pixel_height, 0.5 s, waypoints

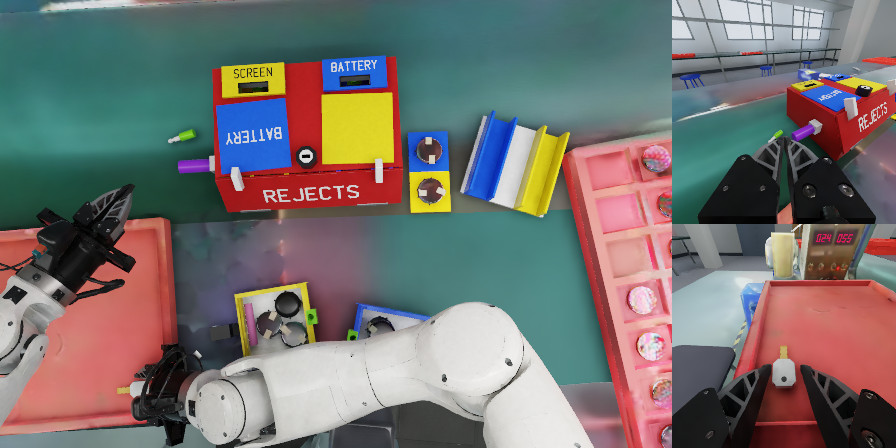R -354 840 -188, -81 58 -7, -9 0 100, 37. L -347 740 115, 45 41 79, 87 0 -49, 0. Camera 868, -5 99 9, 100 5 0

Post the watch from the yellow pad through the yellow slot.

R142394062500500500501 L127194128500500500500
